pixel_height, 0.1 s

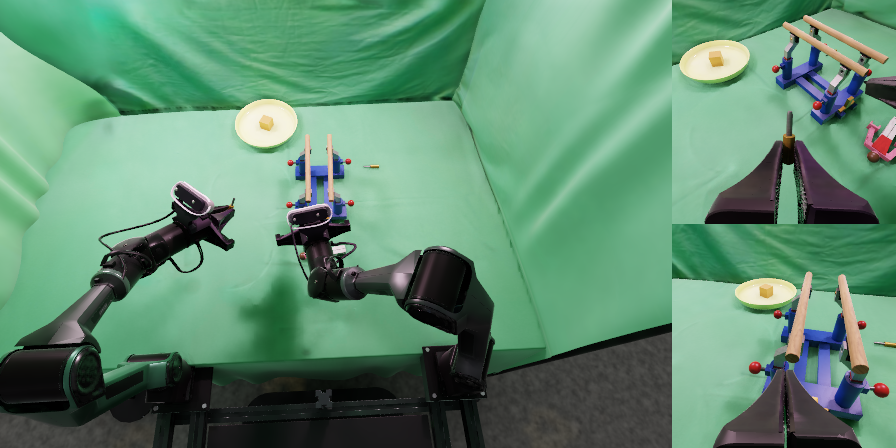R -55 763 419, -21 36 91, 97 -1 23, 0. L -231 728 401, 52 50 69, 80 -1 -60, 9. Camera 883, 1 89 46, 100 -1 0

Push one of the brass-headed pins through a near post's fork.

R311197168514492514540 L226207159504498504491
